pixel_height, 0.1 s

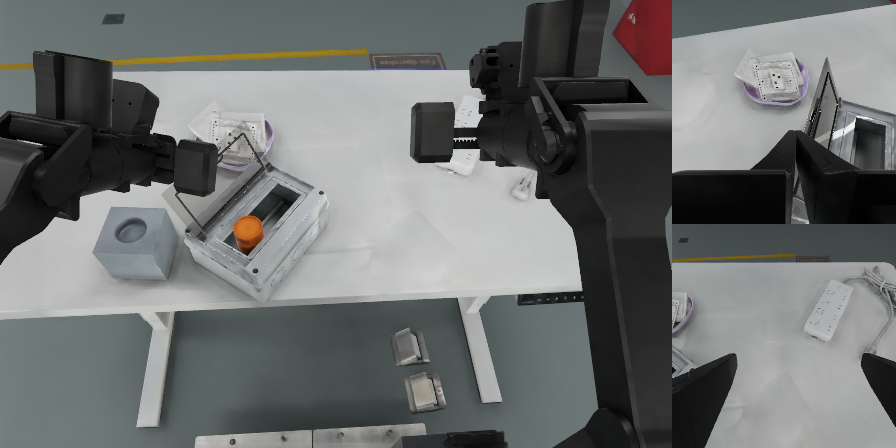R 181 358 395, -3 64 77, 100 -1 4, 86. L -212 426 410, 17 64 75, 98 0 -22, 0. Camera 639, 2 82 57, 100 -3 0

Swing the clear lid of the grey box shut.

R475129281500500500500 L168155205
